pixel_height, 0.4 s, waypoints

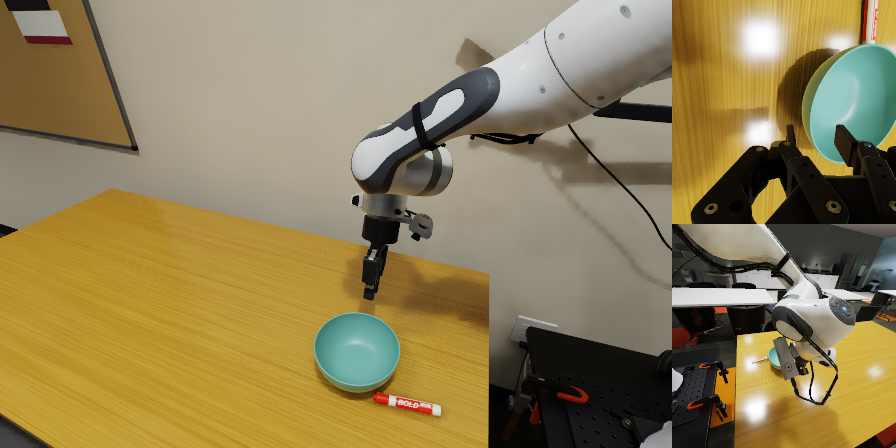R 74 498 519, -13 92 -36, -31 -38 -87, 44. Camera 612, 0 53 85, 100 0 0

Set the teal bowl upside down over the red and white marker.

R368318055501500500499
